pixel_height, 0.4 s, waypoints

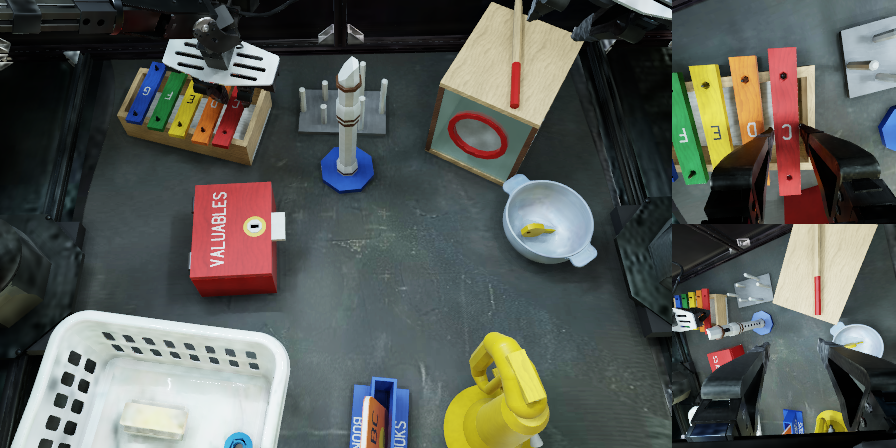R 222 439 449, -25 87 42, 92 35 -17, 45. L -153 692 555, 5 97 24, 97 1 -23, 24. Camera 770, 0 89 45, 100 1 0

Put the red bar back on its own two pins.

R559022331500500500500 L236105066500500500476
